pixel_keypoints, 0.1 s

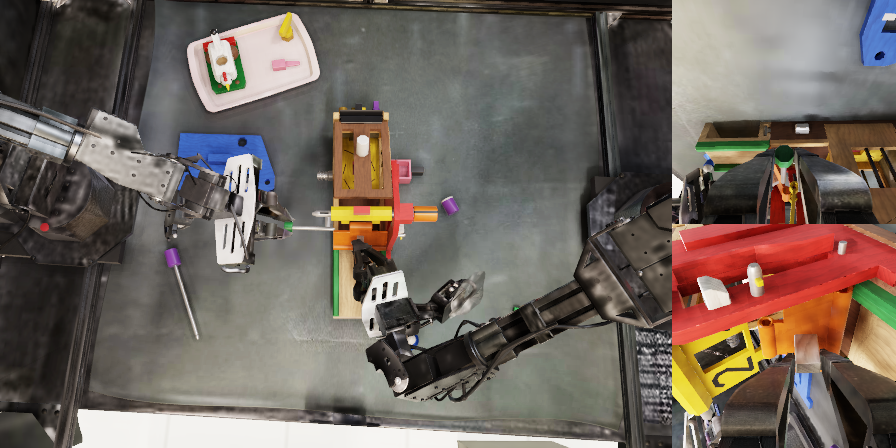R 37 40 794, -25 -72 65, 0 67 74, 14. L -76 4 787, 50 21 84, 2 -97 24, 15. Camera 863, 0 -25 -97

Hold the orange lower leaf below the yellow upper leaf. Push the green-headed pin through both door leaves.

R547638502522532508523545495 L396475500450494498449514502
